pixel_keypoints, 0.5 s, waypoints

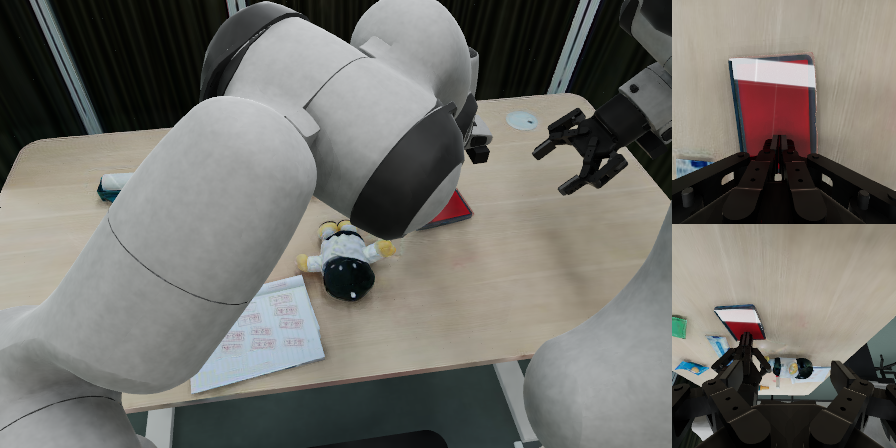R 368 -90 853, -69 58 43, 20 73 -66, 85. L 182 -41 988, 1 67 74, 20 73 -66, 1. Camera 740, -1 -67 -74

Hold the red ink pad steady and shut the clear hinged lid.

R776352505697391507729453504 L598406499591479501589471497
